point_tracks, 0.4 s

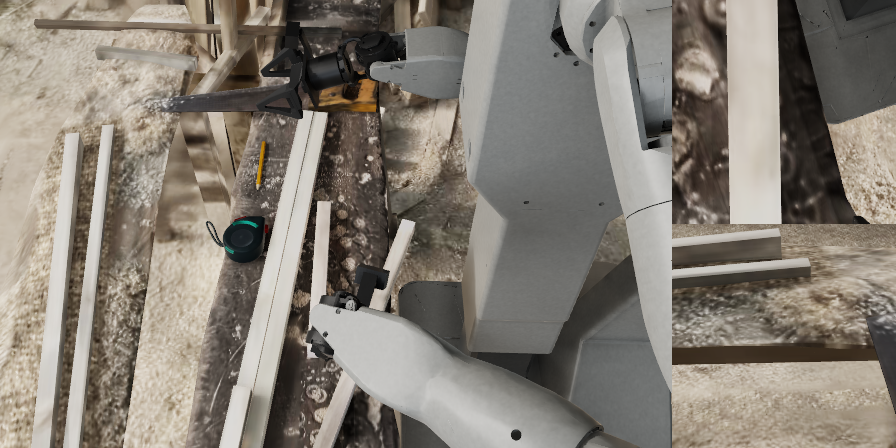R -124 -240 1351, -94 21 26, 2 -75 66, 89. L 38 179 1111, 17 28 95, 94 24 -24, 55. Camera 1024, 0 -64 -77
0: (329.4, 70.8, 1.320)
1: (263.3, 108.5, 1.315)
2: (268.2, 69.7, 1.387)
10: (349.4, 335.5, 0.998)
11: (386.3, 354.1, 1.102)
12: (337.5, 339.9, 1.120)

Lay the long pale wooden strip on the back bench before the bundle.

0: (329.9, 69.9, 1.318)
1: (263.7, 107.5, 1.313)
2: (268.6, 68.8, 1.385)
10: (348.5, 336.6, 1.034)
11: (383.6, 354.5, 1.140)
12: (335.8, 340.4, 1.157)
